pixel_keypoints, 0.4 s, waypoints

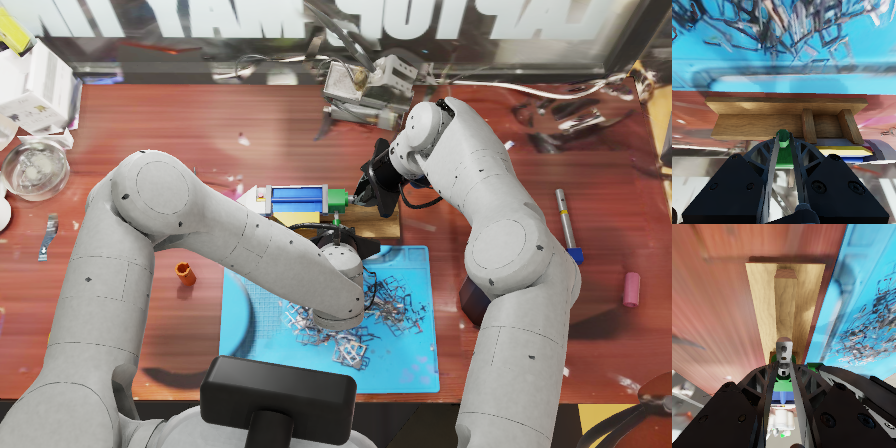R 39 -47 1159, -49 36 79, 1 91 -41, 16. L 1 8 1151, 0 -35 94, -100 3 1, 14. Camera 1121, 0 -42 -91

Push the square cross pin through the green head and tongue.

R557422500520456497521470503 L502539502496502502506501503
